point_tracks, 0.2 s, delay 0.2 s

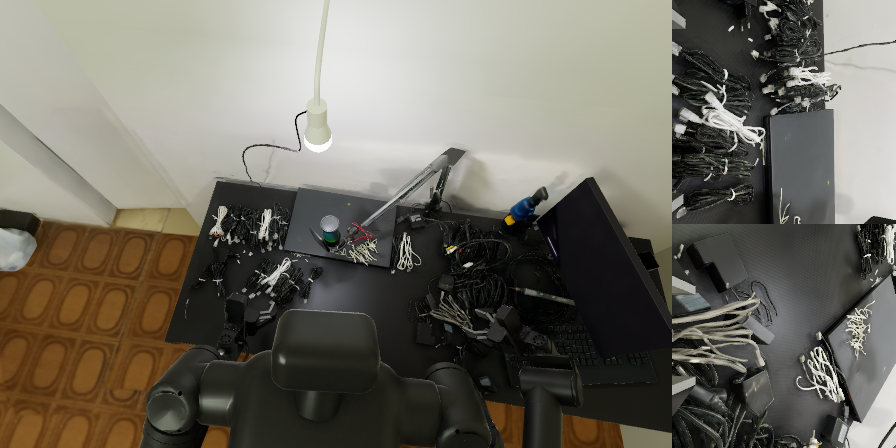R 399 285 1143, -55 -14 82, 66 -68 33, 62. L -231 216 1151, 20 -49 85, 97 22 -10, 107. Camera 1261, 2 -41 -91
0: (510.3, 337.3, 1.044)
1: (464.9, 332.5, 1.129)
2: (480.0, 311.3, 1.156)
10: (240.7, 326.6, 1.048)
11: (277.8, 302.8, 1.144)
12: (236.9, 292.5, 1.157)

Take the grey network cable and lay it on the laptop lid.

0: (505.7, 335.8, 1.068)
1: (461.5, 332.1, 1.153)
2: (476.1, 310.7, 1.180)
